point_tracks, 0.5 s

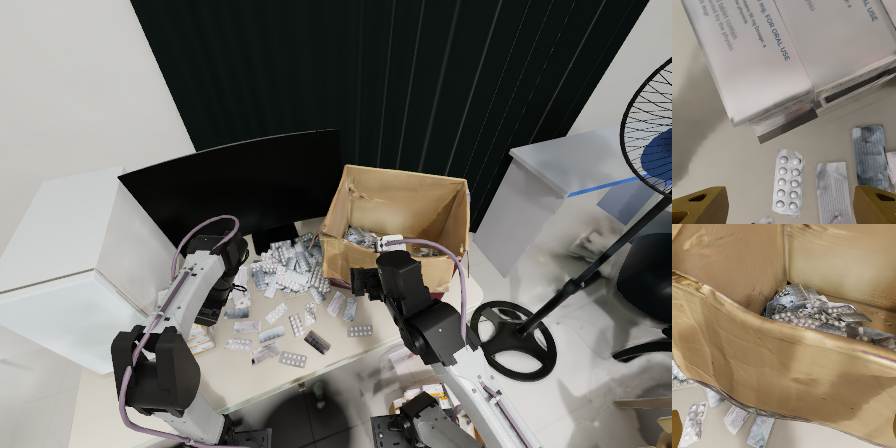R 102 101 656, -11 -27 96, 99 -9 9, 94. L -333 221 750, -47 66 58, 2 -65 76, 54. Camera 875, -2 -68 -73
0: (397.2, 294.8, 0.541)
1: (356.1, 270.9, 0.651)
2: (405.2, 265.8, 0.661)
10: (218.9, 283.8, 0.681)
11: (212.6, 297.0, 0.778)
12: (202.6, 321.7, 0.723)

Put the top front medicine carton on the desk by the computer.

10: (216.3, 280.4, 0.700)
11: (201.5, 297.0, 0.781)
12: (202.1, 321.4, 0.733)
